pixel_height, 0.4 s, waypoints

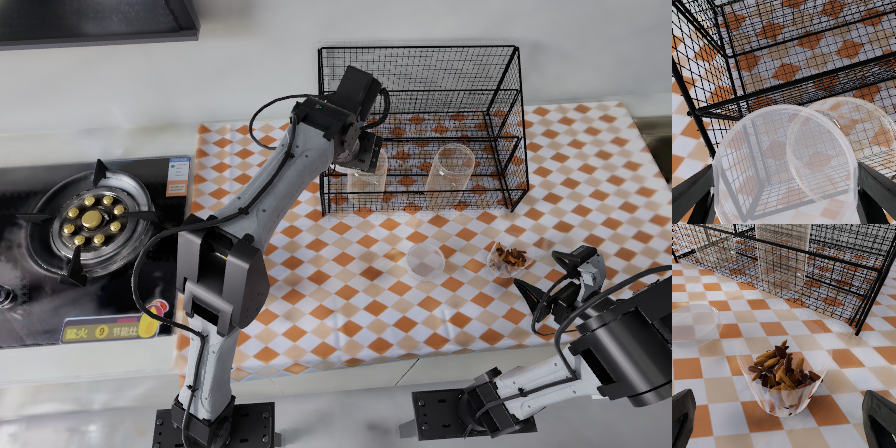R 380 735 296, -51 37 77, 83 -1 56, 97. L 22 653 507, 11 86 50, 97 2 -25, 81. Camera 827, 0 88 47, 100 0 0

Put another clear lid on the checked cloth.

R540271091500500500501 L294160170510498496459
